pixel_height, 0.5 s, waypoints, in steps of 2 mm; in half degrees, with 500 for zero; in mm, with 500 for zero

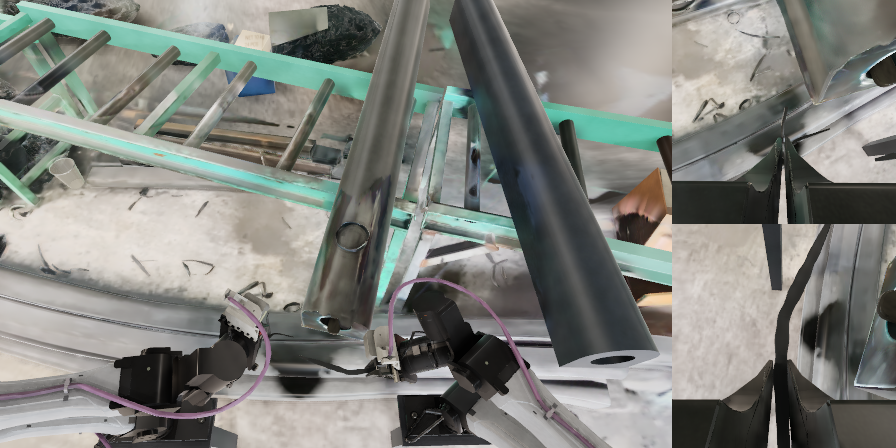R 86 746 154, -85 51 -10, -11 1 99, 10. L -123 720 230, 45 44 78, 87 -1 -50, 1. Camera 1563, 2 83 55, 100 -3 0

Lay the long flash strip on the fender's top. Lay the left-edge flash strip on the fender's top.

R380352448502526504490 L268321439471499493499
